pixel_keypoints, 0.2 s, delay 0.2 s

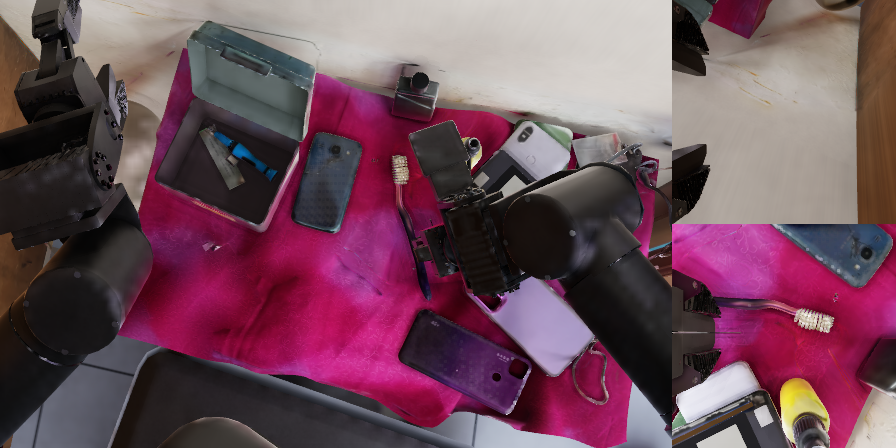R 130 19 1044, -6 0 100, 94 -34 5, 1. L -244 -185 837, -8 -63 77, -27 -73 -63, 62. Camera 1060, 0 -15 -99

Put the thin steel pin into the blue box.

R621525475594523478607517477 L238318500238168498277280502
